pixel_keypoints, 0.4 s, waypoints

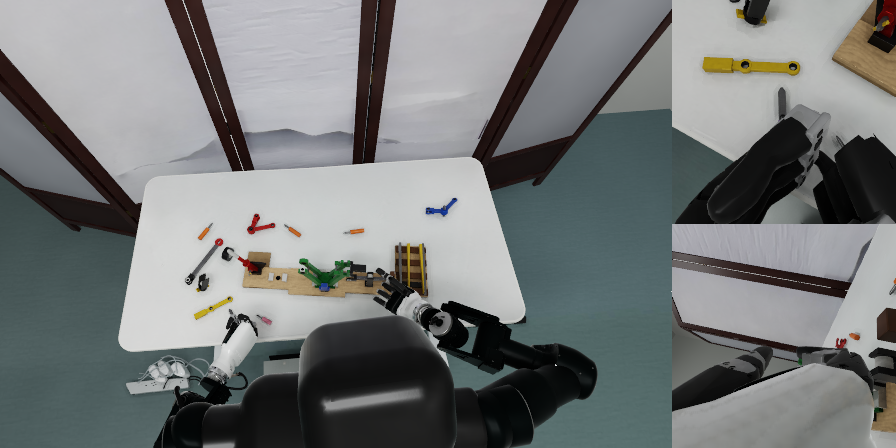R 112 122 1056, -58 -78 23, 3 26 96, 20, tips -18 142 184, -14 179 189, -25 143 149, -46 148 144, -68 151 138. L -271 279 1090, -31 -6 95, 85 -47 24, 18, tips 45 122 189, 45 181 194, 49 130 149, 69 135 140, 89 138 130. Camera 1143, 0 -47 -88

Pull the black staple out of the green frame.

R564630498539568508538576513t500501500i500499500m500500500 L405674501409645502395658500t500501500i500499500
